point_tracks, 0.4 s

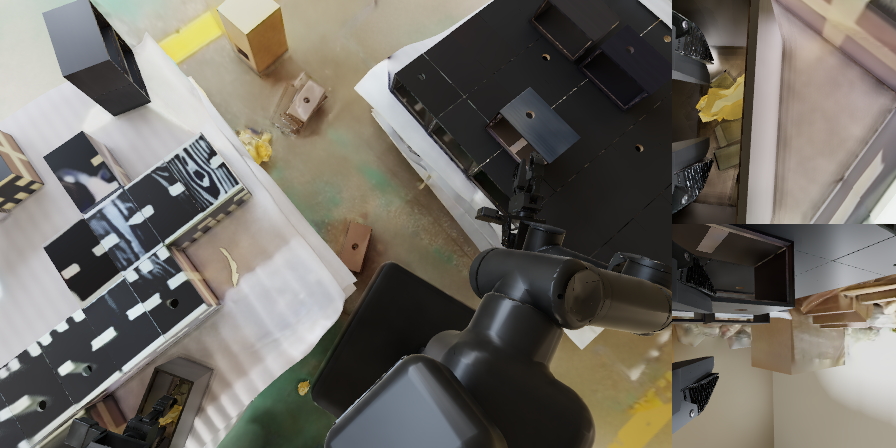R 548 -186 985, 16 -97 19, 0 -19 -98, 41. L -440 506 903, 1 19 98, 27 -94 18, 50. Camera 1056, 0 -19 -98
0: (525.9, 199.1, 0.962)
1: (522.4, 162.8, 1.015)
2: (534.1, 154.7, 0.955)
10: (142.1, 436.2, 0.786)
11: (172.5, 403.6, 0.910)
12: (162.8, 431.5, 0.897)

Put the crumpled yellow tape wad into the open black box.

0: (525.8, 199.0, 0.962)
1: (522.3, 162.8, 1.015)
2: (534.3, 154.5, 0.954)
10: (141.3, 435.5, 0.785)
11: (171.6, 402.8, 0.910)
12: (161.9, 430.8, 0.897)
